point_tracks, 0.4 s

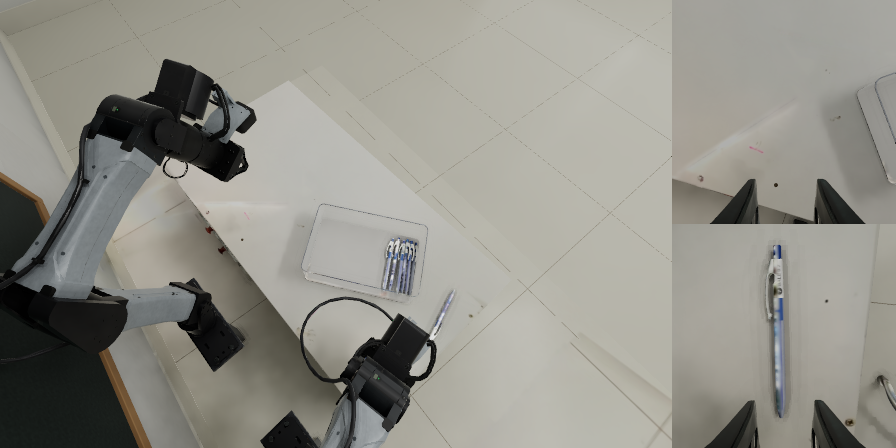R 92 277 664, 18 27 95, 70 64 -32, 28. L -193 -120 661, 25 3 97, 84 48 -23, 29. Camera 809, 0 -44 -90
0: (379.6, 375.3, 0.551)
1: (373.9, 356.7, 0.672)
2: (392.3, 376.0, 0.657)
10: (196.5, 147.1, 0.545)
11: (246.4, 168.0, 0.655)
12: (226.7, 156.8, 0.667)

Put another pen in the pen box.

0: (379.6, 375.3, 0.551)
1: (373.8, 356.6, 0.672)
2: (392.2, 375.9, 0.657)
10: (193.2, 146.4, 0.536)
11: (245.8, 167.0, 0.646)
12: (225.8, 155.1, 0.658)
